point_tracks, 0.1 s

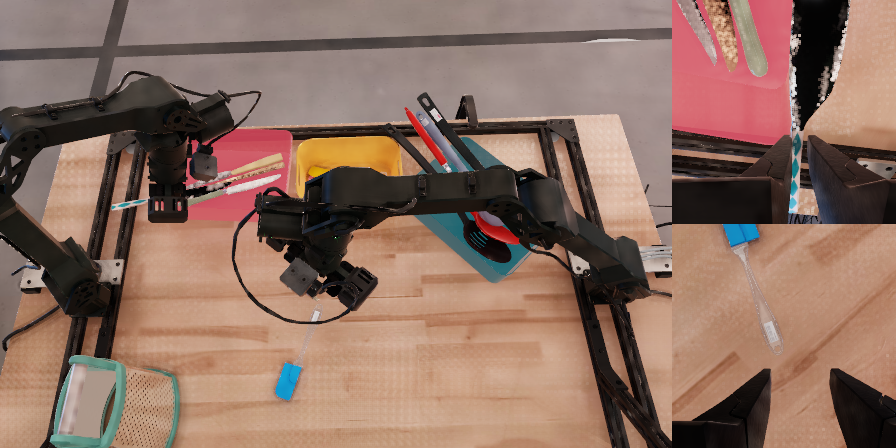R -35 94 828, -19 56 81, -78 -59 22, 29. L -307 -56 919, -29 43 86, 14 90 -41, 7. Camera 902, -2 -44 -90
0: (327.9, 242.8, 0.731)
1: (326.3, 290.6, 0.822)
2: (303.1, 272.2, 0.833)
10: (166.9, 157.6, 0.817)
11: (166.7, 200.0, 0.914)
12: (166.6, 186.9, 0.925)

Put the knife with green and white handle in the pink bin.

0: (321.2, 270.4, 0.720)
1: (323.8, 315.9, 0.813)
2: (294.2, 299.9, 0.819)
10: (196.1, 131.0, 0.837)
11: (192.6, 175.1, 0.934)
12: (191.0, 165.9, 0.942)
